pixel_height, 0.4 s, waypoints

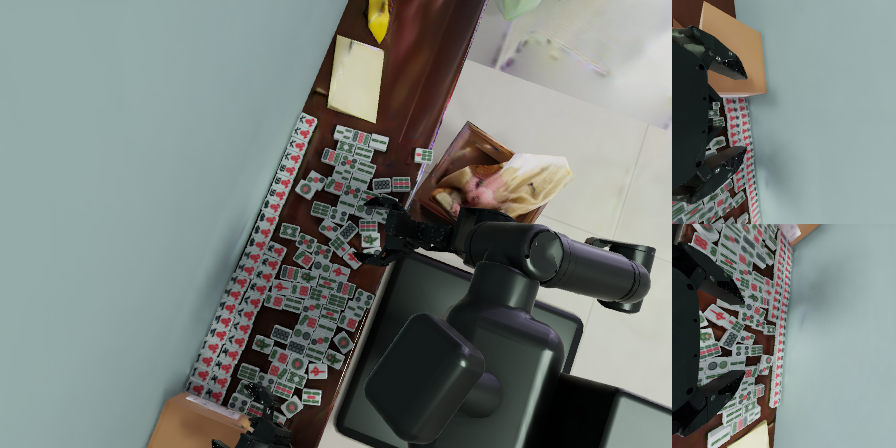R 40 1361 201, -80 58 18, 22 1 97, 82. L -225 1221 -186, -72 57 40, 49 -1 87, 82. Camera 1489, 0 99 15, 100 0 0

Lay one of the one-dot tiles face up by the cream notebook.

R348224120497482487471
